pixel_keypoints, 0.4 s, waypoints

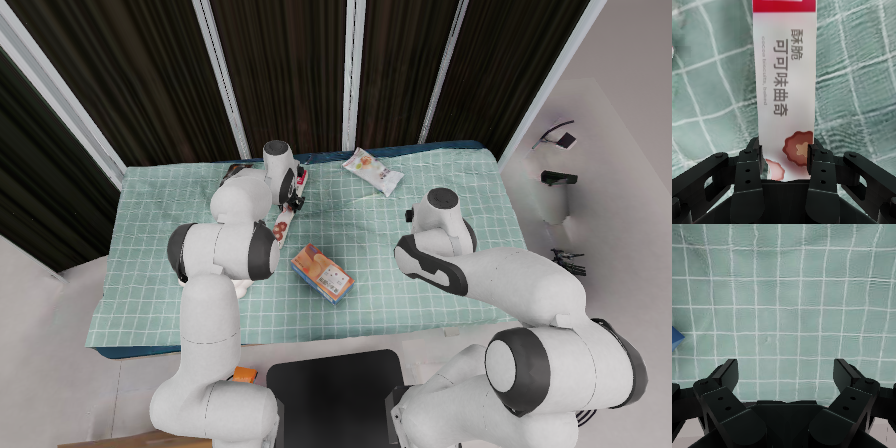R 238 105 1192, 0 50 87, 100 -4 3, 85. L -170 -54 1433, 0 50 87, 97 23 -13, 32. Camera 1248, 0 -50 -87

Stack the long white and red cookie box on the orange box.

R588525500 L448440471454471475449470472
